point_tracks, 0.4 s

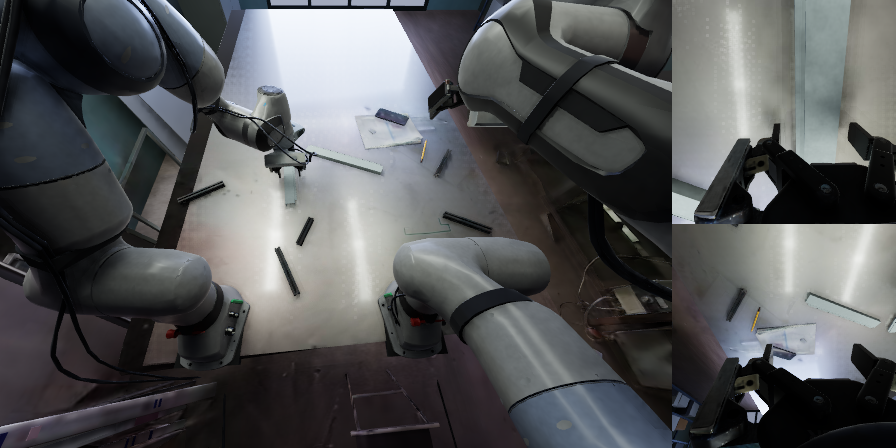R 268 -256 511, -5 2 100, -100 3 -5, 88. L -190 -201 893, -3 48 87, -99 10 -9, 76. Camera 704, 3 -49 -87
0: (487.3, 81.7, 0.391)
1: (471.6, 115.6, 0.514)
2: (427.1, 116.0, 0.509)
10: (284.9, 152.8, 0.788)
11: (278.1, 176.2, 0.889)
12: (301.7, 174.3, 0.897)

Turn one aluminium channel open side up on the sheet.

0: (487.3, 81.6, 0.391)
1: (471.6, 115.6, 0.514)
2: (427.1, 116.0, 0.509)
10: (285.6, 153.5, 0.794)
11: (279.1, 177.0, 0.894)
12: (302.3, 174.9, 0.902)
